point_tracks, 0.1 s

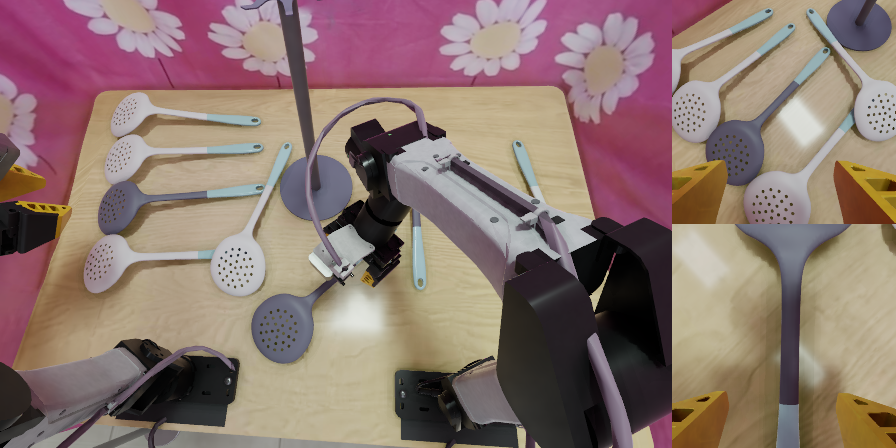R 26 62 558, -31 61 73, -69 -67 27, 61. L -375 -35 438, 46 -22 86, 76 61 -24, 60. Camera 614, -3 -34 -94
0: (381.1, 215.6, 0.471)
1: (369.2, 278.8, 0.547)
2: (334.7, 244.6, 0.569)
10: (-98.0, 215.6, 0.334)
11: (64.1, 216.0, 0.428)
12: (30.3, 179.6, 0.448)

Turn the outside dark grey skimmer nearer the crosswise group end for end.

0: (376.3, 221.9, 0.488)
1: (365.3, 282.6, 0.564)
2: (332.4, 249.5, 0.586)
10: (-98.1, 215.4, 0.334)
11: (64.1, 216.0, 0.428)
12: (30.3, 179.6, 0.448)
